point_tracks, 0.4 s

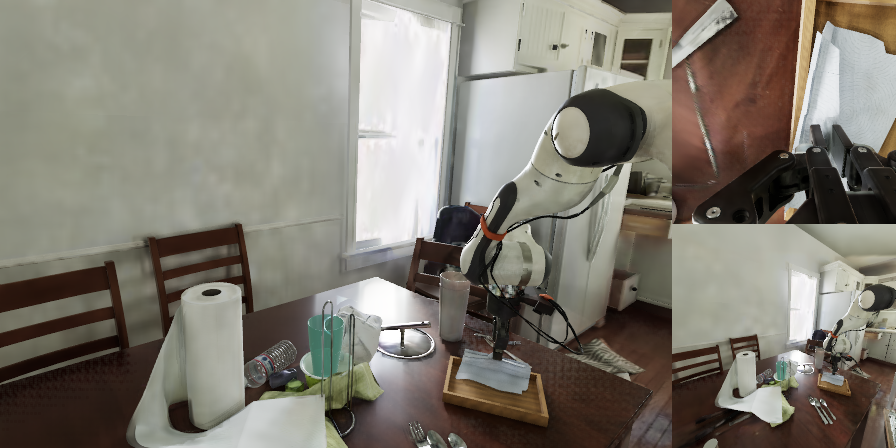R 412 332 1005, -1 98 21, -30 20 -93, 9. Camera 605, 2 -98 -22
0: (502.5, 310.2, 0.979)
1: (497.1, 351.2, 1.018)
2: (498.1, 356.9, 0.991)

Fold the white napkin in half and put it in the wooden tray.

0: (502.8, 311.1, 0.969)
1: (497.8, 356.5, 0.989)
2: (498.6, 359.7, 0.970)
